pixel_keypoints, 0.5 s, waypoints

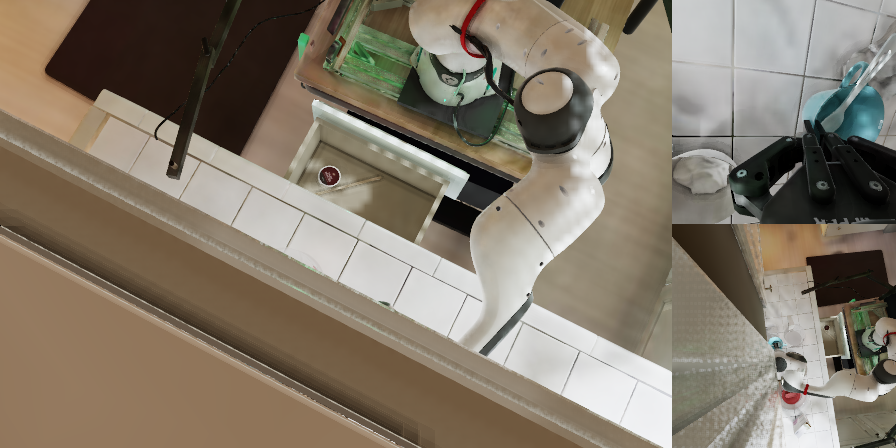R -67 253 1398, -21 14 97, -92 -37 -15, 7. Camera 1516, 0 -22 -98

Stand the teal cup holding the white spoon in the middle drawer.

R534696470521707471509710470
